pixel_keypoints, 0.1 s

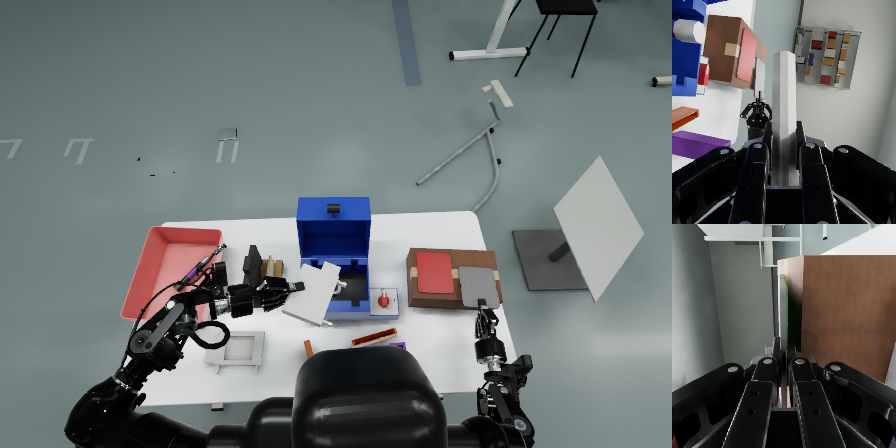R 415 227 1073, 8 -79 61, -1 61 79, 6. L -90 156 906, 94 -13 31, 17 -61 -77, 19. Camera 1157, -1 -49 -87

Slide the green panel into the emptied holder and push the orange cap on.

R652680500646617503643621497 L413611500464594508462599492
